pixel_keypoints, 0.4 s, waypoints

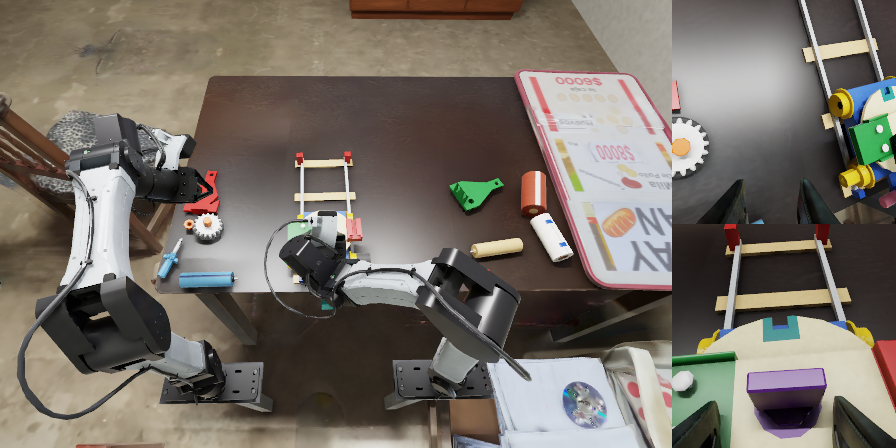R -32 24 844, -3 -50 86, 100 0 3, 55. L -284 -72 744, 38 2 93, 93 2 -38, 26. Camera 843, 2 -51 -86

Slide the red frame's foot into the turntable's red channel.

R499558427478511436514509437 L325411560367437568351450545
